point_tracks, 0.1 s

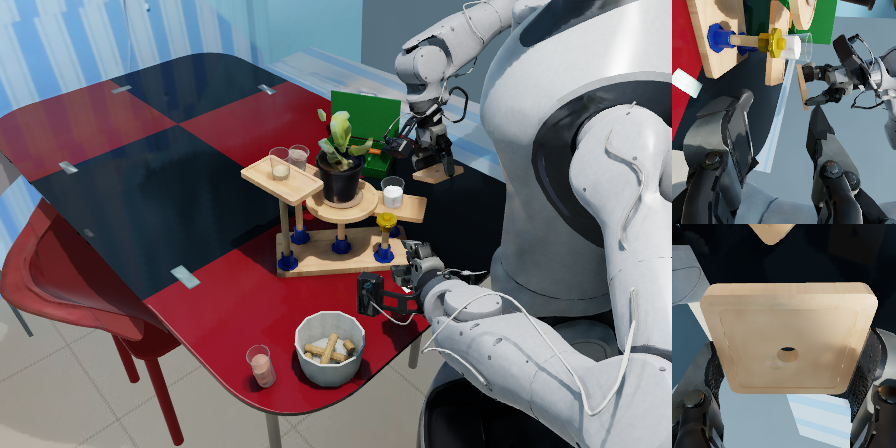R 235 -120 1274, 22 92 34, -46 -21 86, 88. L 127 55 978, -24 -36 90, -3 -93 -37, 35. Camera 851, 0 -78 -63
0: (429.2, 121.3, 1.234)
1: (452.6, 175.1, 1.227)
2: (423.5, 169.3, 1.321)
10: (434.5, 285.7, 0.870)
11: (407.6, 240.7, 0.968)
12: (407.0, 268.6, 0.988)

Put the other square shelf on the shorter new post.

0: (431.3, 125.7, 1.179)
1: (462.3, 176.9, 1.178)
2: (430.7, 178.5, 1.248)
10: (434.4, 285.6, 0.869)
11: (407.5, 240.7, 0.968)
12: (407.0, 268.5, 0.988)
